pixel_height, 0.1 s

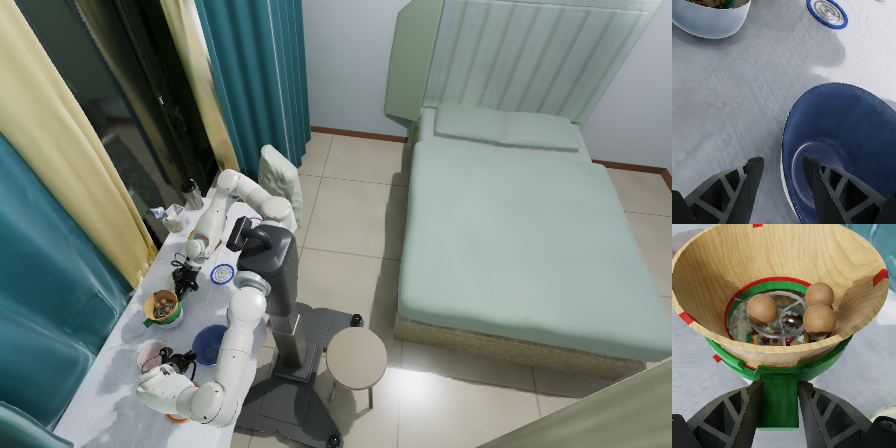R -694 1430 746, -45 70 -55, -77 0 64, 24. L -582 1425 485, 7 73 68, 88 -37 30, 29. Camera 1519, 0 78 63, 100 0 0

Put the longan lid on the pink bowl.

R180296090500500500476 L189360101492488501515
